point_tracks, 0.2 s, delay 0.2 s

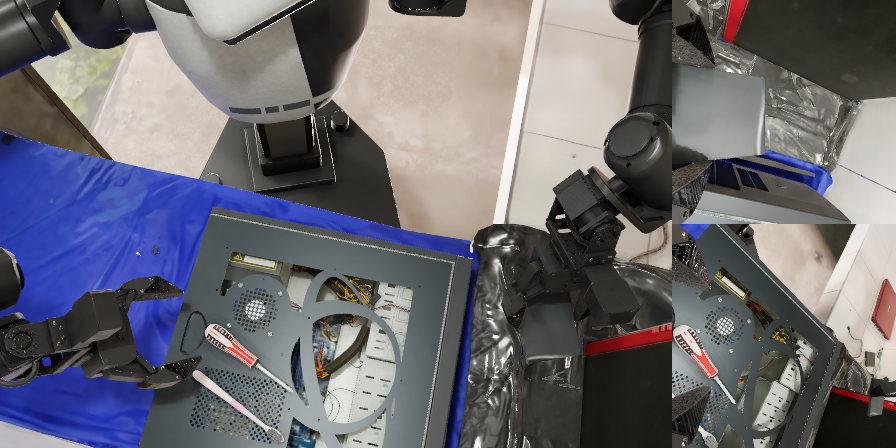R -202 145 849, 66 -1 75, 35 89 -30, 92. L 324 157 914, 3 72 69, -99 11 -7, 89. Camera 1202, 0 -31 -95
0: (117.8, 337.3, 0.759)
1: (185.6, 288.8, 0.865)
2: (206.9, 361.9, 0.832)
10: (563.1, 274.1, 0.831)
11: (510.8, 329.2, 0.910)
12: (578.4, 320.7, 0.918)

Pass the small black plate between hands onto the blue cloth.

0: (117.8, 337.4, 0.759)
1: (185.6, 288.8, 0.865)
2: (206.9, 362.2, 0.832)
10: (566.9, 264.5, 0.818)
11: (528.3, 321.2, 0.897)
12: (571.7, 317.2, 0.899)
